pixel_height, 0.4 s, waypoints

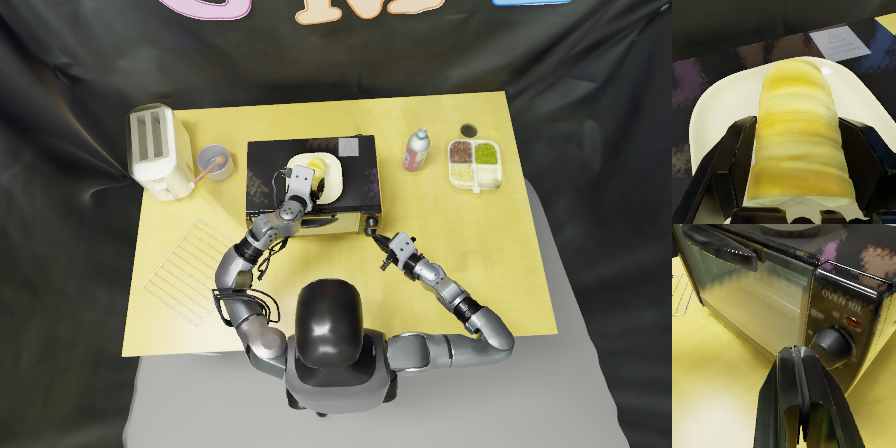R 93 970 308, -71 27 65, 68 1 74, 0. L -69 907 448, 28 45 85, 95 1 -32, 49. Camera 1149, -1 94 34, 100 1 0

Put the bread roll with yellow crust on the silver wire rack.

R377238180500500500500 L307176264500499499489
